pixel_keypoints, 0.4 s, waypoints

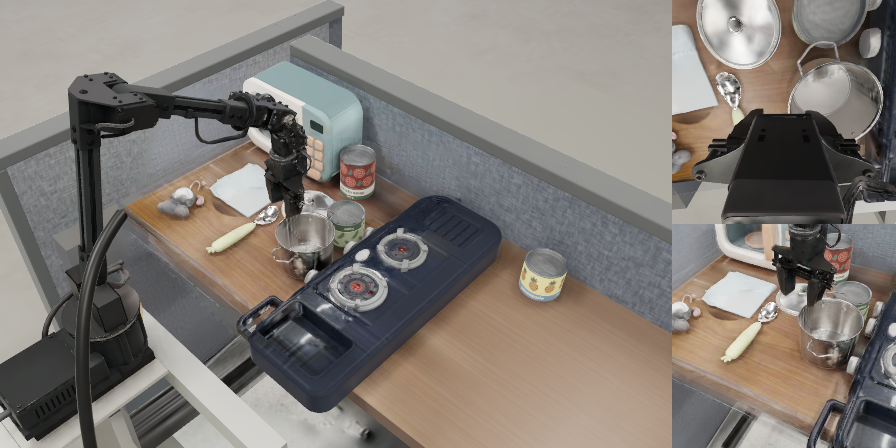R -81 -35 1061, -2 73 68, 59 55 -59, 35. Camera 787, 0 -74 -68

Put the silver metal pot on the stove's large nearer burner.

R452407524447483521465508524
